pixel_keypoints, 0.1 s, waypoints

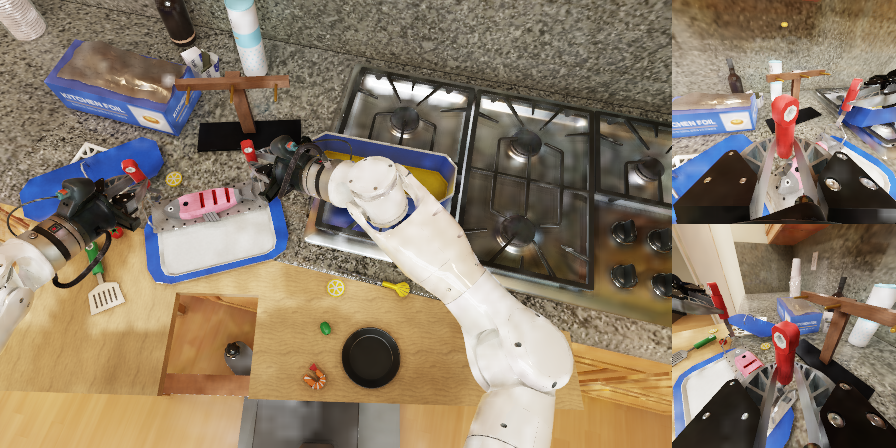R -157 -122 812, -79 -27 55, 51 -79 35, 20. L -370 -79 776, 41 -60 69, 89 41 -18, 20. Camera 849, 0 -40 -92

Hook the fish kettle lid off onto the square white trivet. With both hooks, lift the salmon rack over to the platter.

R466426500417415503425400498 L256487507314436507302428505
